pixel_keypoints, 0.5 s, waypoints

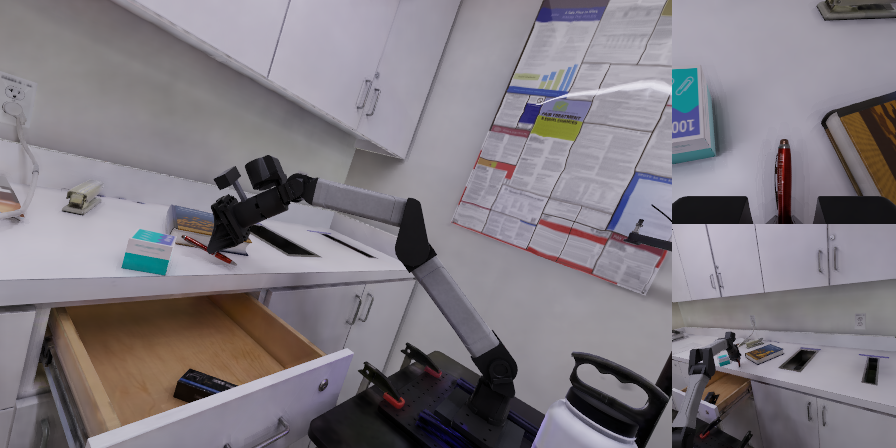R -275 55 729, -92 38 8, -6 -34 94, 9. Camera 259, 31 -94 -12

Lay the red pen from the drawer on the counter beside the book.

R421511509373544515375539503
